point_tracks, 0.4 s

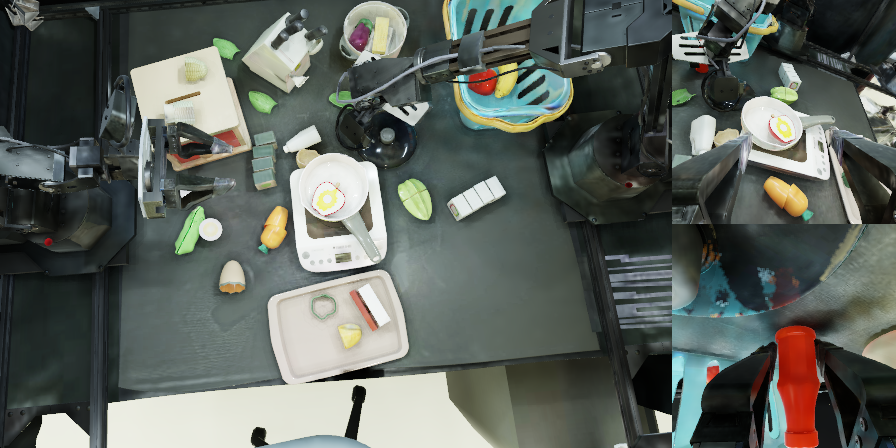R 139 -258 836, 44 -22 87, -70 -70 18, 28. L -154 -81 628, 97 -7 22, 18 81 -56, 60. Camera 783, -1 -21 -98
0: (388.4, 82.8, 0.732)
1: (419.3, 94.7, 0.832)
2: (400.9, 78.3, 0.840)
10: (135.0, 169.7, 0.601)
11: (227.8, 188.0, 0.605)
12: (225.2, 146.1, 0.650)

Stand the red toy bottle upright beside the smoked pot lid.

0: (389.1, 82.4, 0.730)
1: (423.5, 97.8, 0.829)
2: (397.1, 74.0, 0.841)
10: (135.0, 169.7, 0.601)
11: (227.8, 188.0, 0.605)
12: (225.3, 146.1, 0.650)
